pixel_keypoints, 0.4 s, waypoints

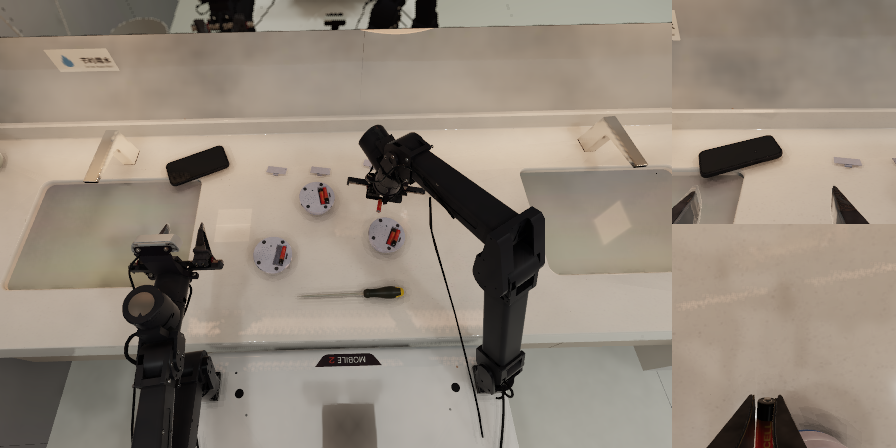R 109 -66 888, -2 22 98, 99 15 -2, 9. L -294 12 717, -2 -87 50, 100 -4 -3, 64. Camera 826, -1 -48 -88

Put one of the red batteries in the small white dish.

R601402536585428533594430532 L337598500369508500329511500
